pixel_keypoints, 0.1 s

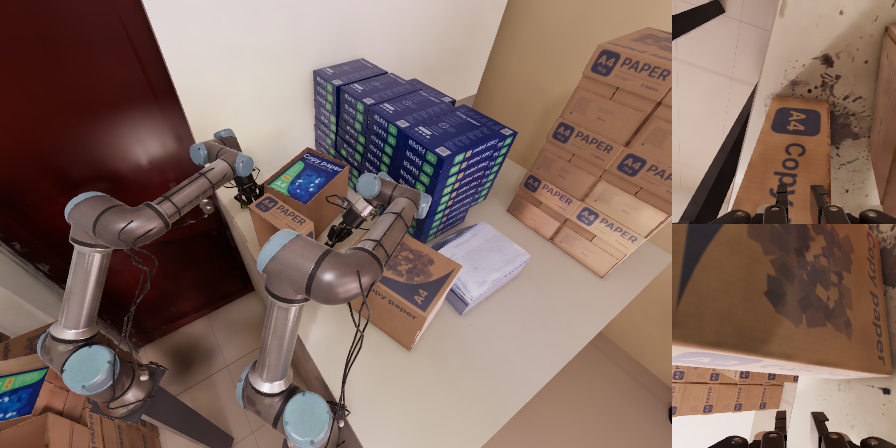R -27 79 1131, -64 72 25, 46 9 89, 20. L -315 -58 1265, 34 90 28, 65 -44 62, 20. Camera 1120, 0 -67 -74

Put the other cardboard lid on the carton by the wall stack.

R503511527481545531484545522 L416452512431490509425495515
